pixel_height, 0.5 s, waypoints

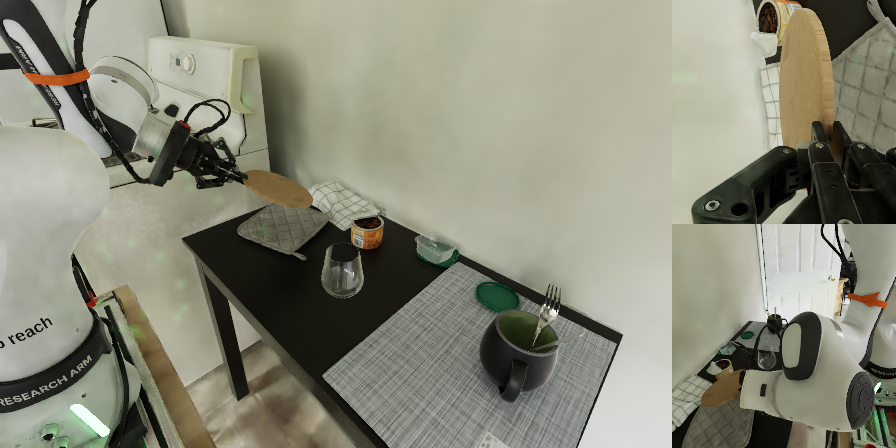R -222 327 720, 78 56 26, -53 83 -18, 10. Camera 518, 0 53 85, 100 -1 0

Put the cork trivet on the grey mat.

R292210201500546501490
